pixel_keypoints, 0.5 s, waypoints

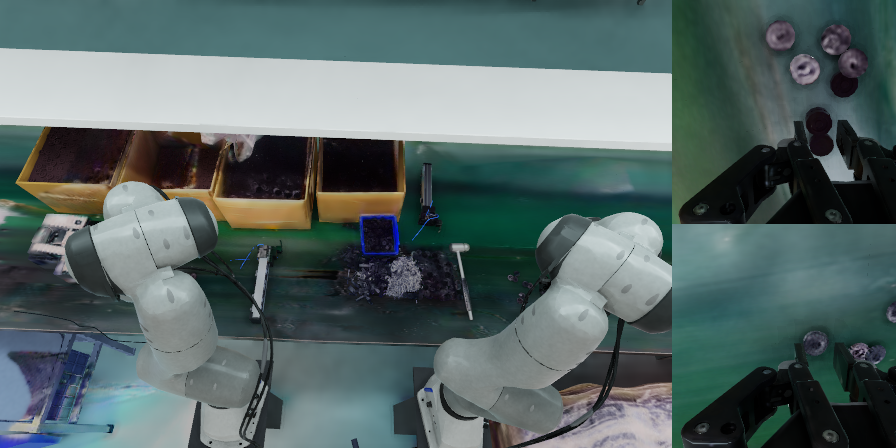R 675 207 1211, -3 33 94, -98 -21 4, 27. L -544 168 1213, -2 48 88, -28 84 -47, 29. Camera 1182, 1 -48 -88

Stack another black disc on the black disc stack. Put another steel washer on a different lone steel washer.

R709590490699615481681602490 L308555496321589494328565499
